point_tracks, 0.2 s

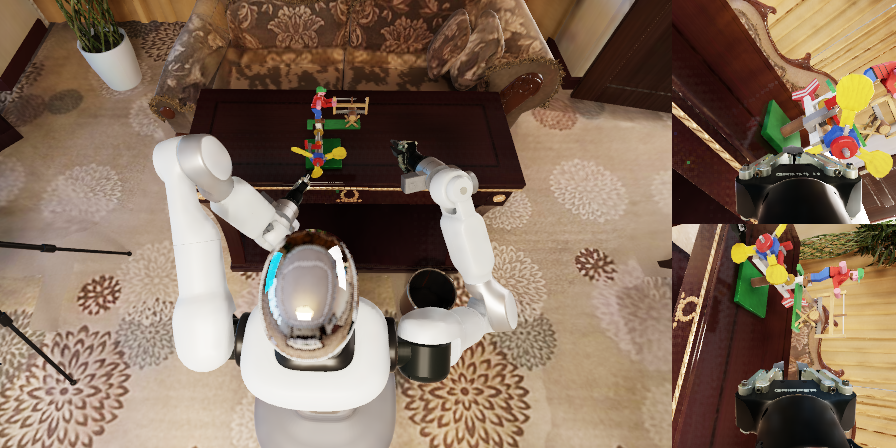R 170 -238 1129, -35 -52 78, -10 -81 -58, 18. L -85 -170 1242, 31 -66 68, 56 -46 -69, 0. Camera 1054, 1 -49 -87
0: (413.3, 160.0, 1.035)
1: (392.8, 150.4, 1.140)
2: (392.6, 138.6, 1.118)
10: (296.1, 194.3, 1.160)
11: (311.7, 170.7, 1.235)
12: (308.6, 174.0, 1.249)

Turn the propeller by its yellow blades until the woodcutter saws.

0: (413.2, 160.0, 1.035)
1: (392.7, 150.5, 1.140)
2: (392.6, 138.4, 1.117)
10: (306.4, 194.7, 1.163)
11: (321.4, 171.0, 1.238)
12: (318.3, 174.3, 1.252)
